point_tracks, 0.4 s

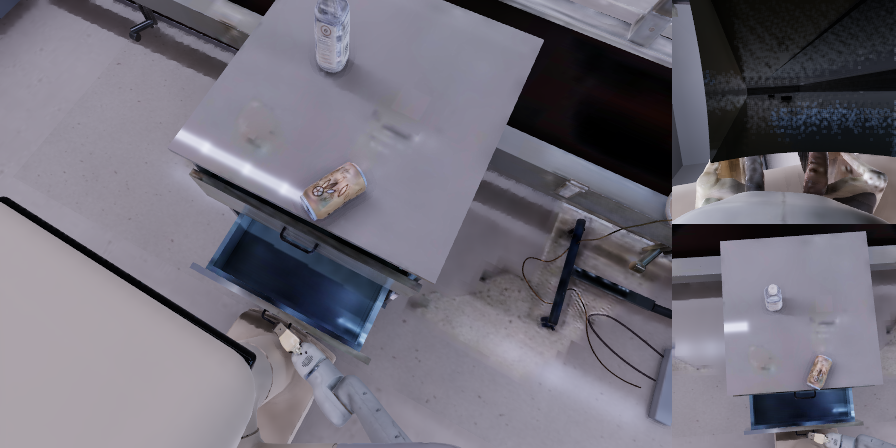R -162 298 1036, -69 -61 39, 14 42 90, 18. Camera 657, 0 -29 -96
0: (307.1, 359.2, 0.989)
1: (277.6, 326.7, 1.019)
2: (281.3, 328.8, 1.053)

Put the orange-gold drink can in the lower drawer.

0: (306.9, 359.3, 0.989)
1: (276.0, 325.6, 1.004)
2: (282.5, 329.4, 1.066)
